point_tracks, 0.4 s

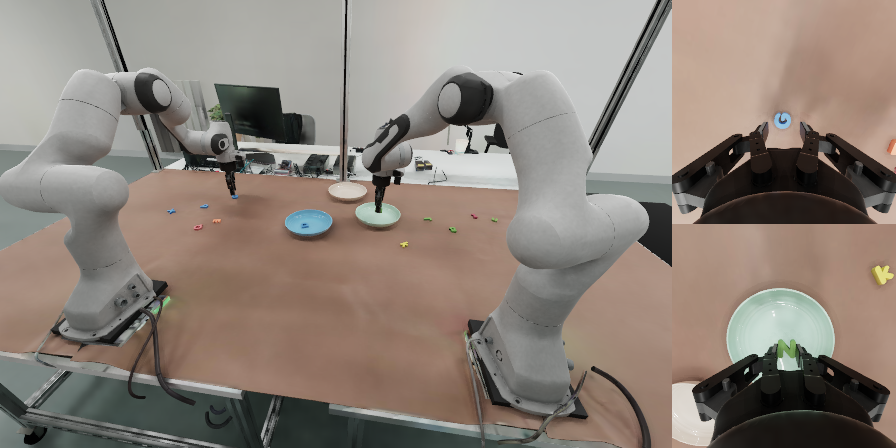R 185 -74 1186, -1 85 53, -26 51 -82, 27. L -516 -171 1373, -1 85 53, 23 51 -83, 49. Camera 625, 0 -85 -53
0: (381.3, 181.0, 1.123)
1: (379.4, 204.4, 1.205)
2: (378.0, 209.4, 1.167)
10: (228.2, 166.9, 1.309)
11: (232.4, 192.8, 1.344)
12: (233.5, 187.1, 1.401)

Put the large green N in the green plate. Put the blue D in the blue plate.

0: (382.4, 185.5, 1.134)
1: (380.1, 209.8, 1.205)
2: (379.5, 212.0, 1.189)
10: (229.4, 168.5, 1.317)
11: (233.6, 194.3, 1.351)
12: (234.6, 188.6, 1.409)
